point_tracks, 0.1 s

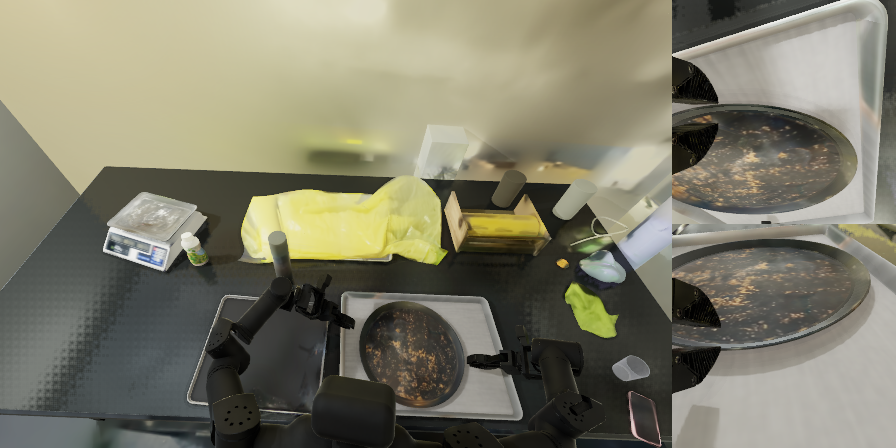R 507 514 1140, -74 26 62, 62 63 46, 17. L 55 394 1190, 69 55 47, 68 -29 -67, 17. Camera 1235, 2 -65 -76
0: (506.3, 362.1, 1.065)
1: (469.5, 359.4, 1.132)
2: (473.6, 363.6, 1.149)
10: (328.4, 312.3, 1.133)
11: (353.4, 324.7, 1.177)
12: (346.7, 325.3, 1.202)

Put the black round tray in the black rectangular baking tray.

0: (505.4, 362.8, 1.068)
1: (468.8, 360.3, 1.135)
2: (472.8, 364.4, 1.151)
10: (329.0, 312.8, 1.135)
11: (353.8, 325.2, 1.179)
12: (347.3, 325.8, 1.203)
